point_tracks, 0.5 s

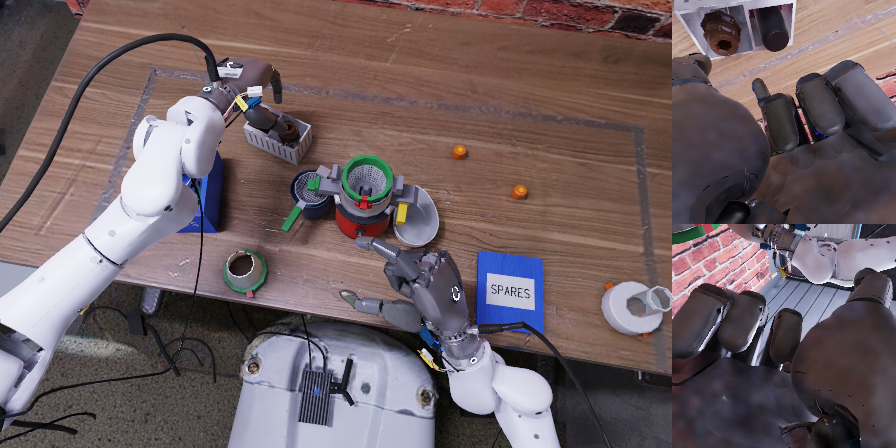R 28 61 624, -93 -34 17, -25 89 39, 69, tips -60 -124 233, -59 -205 234, -20 -138 138, 3 -141 131, 16 -149 122. L -104 -195 817, 17 32 93, -22 -91 35, 45, tips -74 144 214, -73 199 215, -36 150 119, -14 155 117, 2 161 108. Camera 810, 0 -36 -93
0: (441.6, 300.8, 0.603)
1: (365.9, 240.0, 0.607)
2: (348.2, 295.4, 0.641)
3: (-0.060, -0.124, 0.233)
4: (-0.059, -0.205, 0.234)
5: (-0.020, -0.138, 0.138)
6: (0.003, -0.141, 0.131)
7: (0.016, -0.149, 0.122)
10: (255.8, 72.8, 0.705)
11: (275.0, 100.3, 0.829)
12: (281.1, 130.2, 0.806)
13: (-0.074, 0.144, 0.214)
14: (-0.073, 0.199, 0.215)
15: (-0.036, 0.150, 0.119)
16: (-0.014, 0.155, 0.117)
17: (0.002, 0.161, 0.108)

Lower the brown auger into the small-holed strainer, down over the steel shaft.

0: (441.7, 300.8, 0.603)
1: (366.4, 238.7, 0.606)
2: (348.0, 296.5, 0.642)
3: (-0.060, -0.125, 0.233)
4: (-0.059, -0.204, 0.235)
10: (262.1, 84.9, 0.734)
11: (279.9, 109.8, 0.857)
12: (285.9, 138.5, 0.835)
